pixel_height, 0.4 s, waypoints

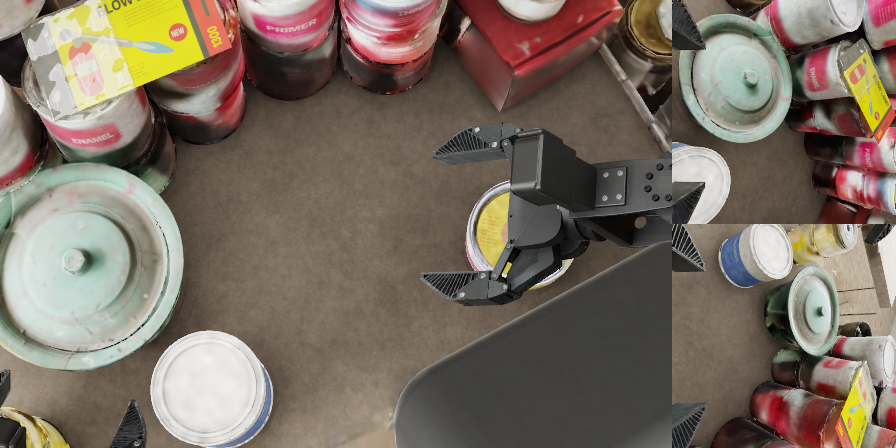R 75 891 253, -77 63 10, 12 -2 99, 108. L -224 892 102, 16 63 76, 97 2 -23, 108. Camera 1107, 0 96 26, 100 0 0

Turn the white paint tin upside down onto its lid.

R284329159499455496500 L161420158496522500500
